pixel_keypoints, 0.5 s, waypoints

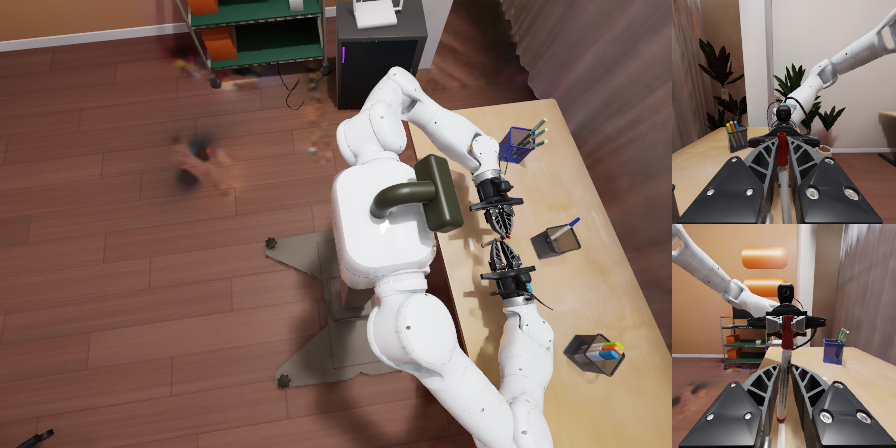R 464 54 945, -15 -93 32, 99 -15 4, 11. L 465 28 903, 14 93 -33, -99 14 -4, 11. Camera 1060, 0 -33 -94

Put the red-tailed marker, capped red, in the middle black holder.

R673591502657530503663529503 L654457502663516504670514503
